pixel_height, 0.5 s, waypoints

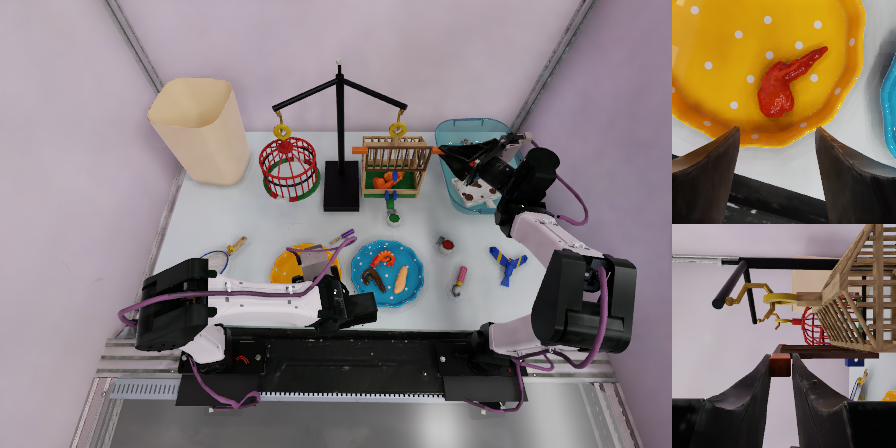R 233 557 523, -62 -2 79, 0 100 2, 14. L -63 779 266, -18 71 68, 96 -1 27, 54. Camera 849, -2 86 51, 100 3 0

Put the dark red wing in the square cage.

R446150292500500500486 L317291041500500500501
